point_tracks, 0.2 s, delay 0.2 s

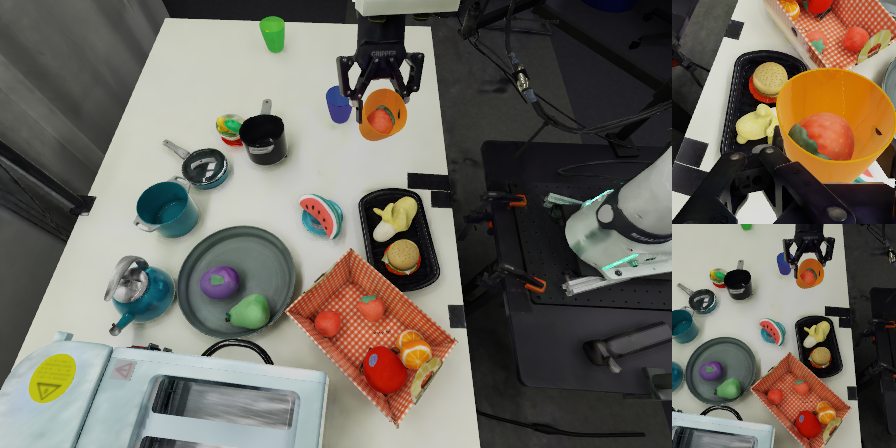R 75 -183 594, 4 89 46, -97 14 -18, 66. Camera 746, 0 -45 -89
0: (380.7, 38.2, 0.539)
1: (403.2, 115.5, 0.602)
2: (355.1, 119.6, 0.587)

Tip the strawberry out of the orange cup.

0: (387.5, 63.5, 0.487)
1: (395.3, 141.7, 0.565)
2: (368.2, 145.6, 0.554)
